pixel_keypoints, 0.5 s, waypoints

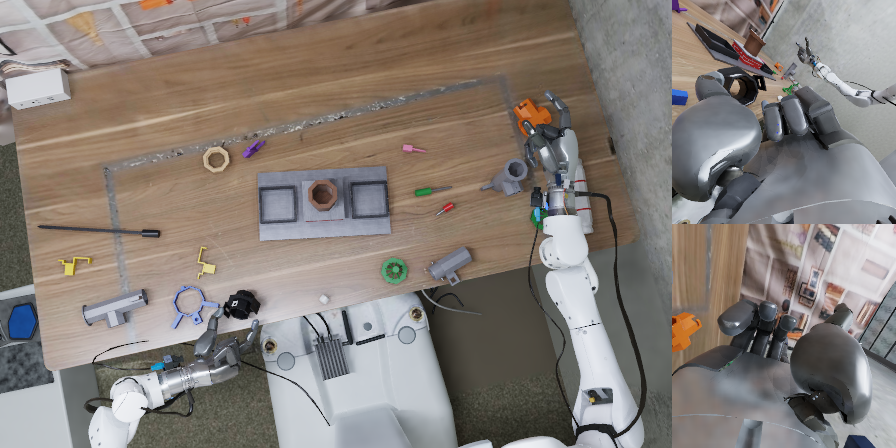R 396 -223 1167, -74 -67 -3, -54 63 -55, 96, tips -66 -105 238, -68 -224 234, -11 -127 172, 11 -127 167, 23 -134 139. L -229 215 1309, 36 -93 -6, 93 35 9, 68, tips -81 127 220, -83 211 220, -32 148 127, -13 151 125, 2 166 111. Camera 1384, 0 -16 -99

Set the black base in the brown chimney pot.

L386702508420640508387623508t501503500i502496501
